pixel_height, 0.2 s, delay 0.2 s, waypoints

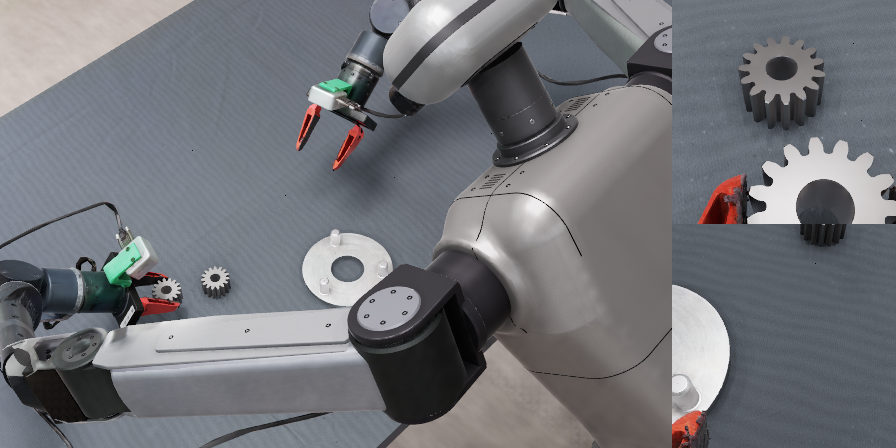R -22 1130 1052, -47 56 -68, -82 0 57, 59. L -245 1191 833, 73 56 38, 46 0 -89, 42. Camera 1247, 0 78 63, 100 0 0

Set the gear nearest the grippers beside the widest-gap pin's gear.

R321152116500500499501 L154301055499496500458
